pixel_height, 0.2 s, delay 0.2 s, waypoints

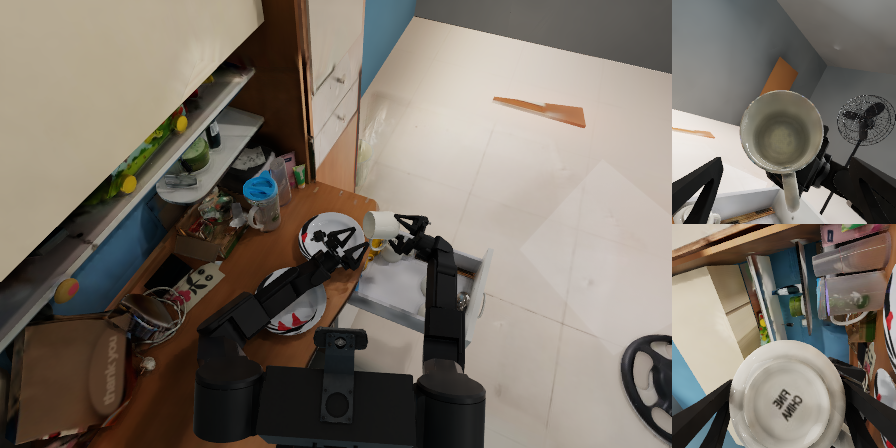R 171 1018 696, -87 -28 40, -33 94 -7, 81. L 68 1014 650, 79 -34 51, 34 -46 -82, 99. Camera 1199, 0 82 57, 100 0 0

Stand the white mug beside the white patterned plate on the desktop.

R392226182500500500459 L364233191500499500501
